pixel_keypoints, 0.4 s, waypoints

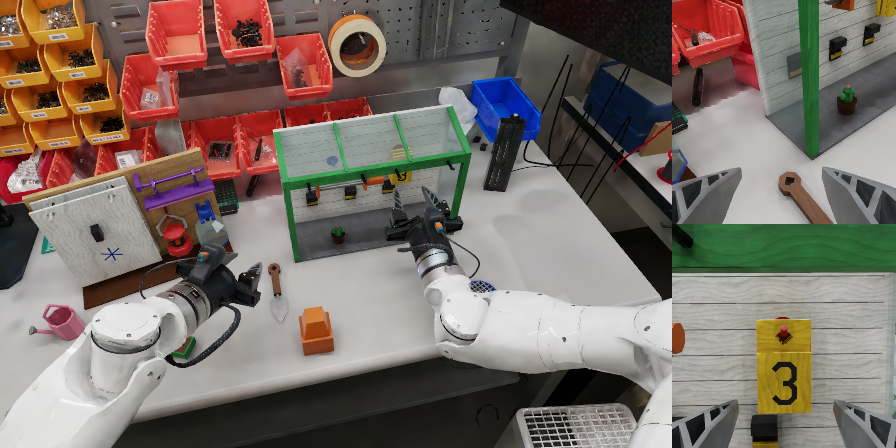R 150 -57 930, -18 -78 60, 98 -15 11, 51. L -162 71 830, 35 -30 89, 91 34 -24, 43. Camera 774, -3 -69 -73

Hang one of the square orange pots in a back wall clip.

R592530500556462500592454500 L367604479436605457413567478
